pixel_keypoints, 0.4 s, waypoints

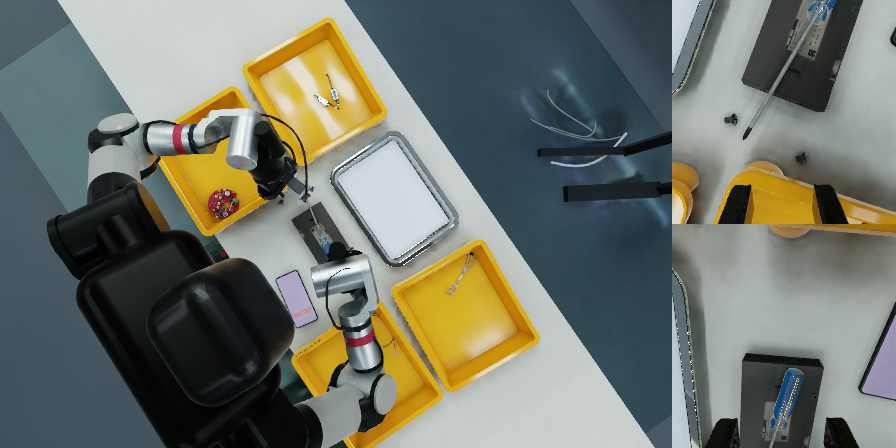R 18 116 1072, 1 5 100, -81 59 -2, 45. L -136 -98 1099, 24 36 90, -59 79 -16, 31. Camera 1221, 0 -3 -100

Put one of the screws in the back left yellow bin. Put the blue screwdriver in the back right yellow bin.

R494536507505529506485540507 L434415500446457500456438499
